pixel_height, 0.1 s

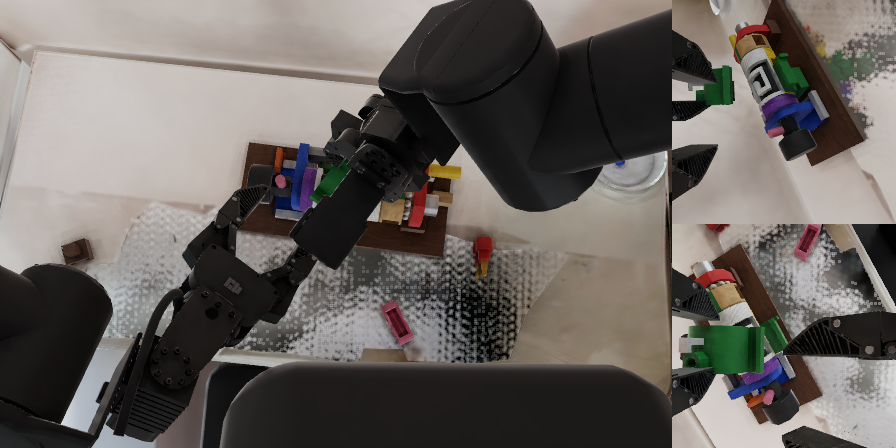R 22 702 210, -13 99 10, -80 -17 58, 44. L -53 677 153, 35 61 71, -80 -20 57, 58. Camera 855, 0 98 21, 100 0 0

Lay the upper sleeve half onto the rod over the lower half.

R356169153500500500456 L297222175504502495501
